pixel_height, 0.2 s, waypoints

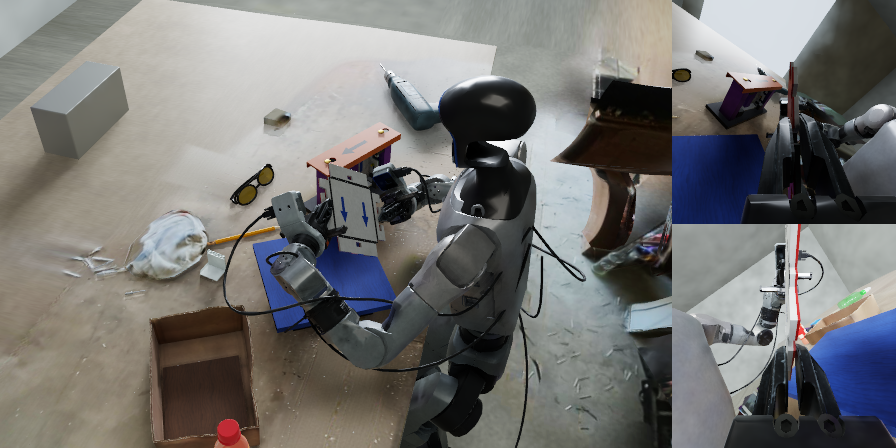R 89 914 1052, -51 -33 -79, -77 57 27, 5. L -13 813 970, 31 0 95, 79 -56 -26, 5. Camera 1047, 0 66 75, 100 0 0

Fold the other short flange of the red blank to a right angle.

R378218132501500499495 L327206232499501500495
